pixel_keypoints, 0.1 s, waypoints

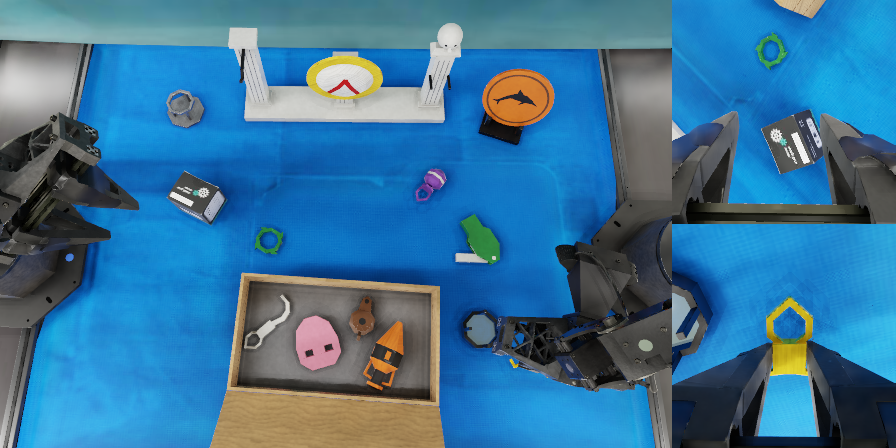R 267 175 628, 1 28 96, 96 27 -9, 17. L -232 -6 493, 58 34 74, -72 64 27, 44. Camera 687, -1 -28 -96

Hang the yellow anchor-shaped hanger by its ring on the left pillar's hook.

R726642390656634409672639419 L111408454212515465249447463
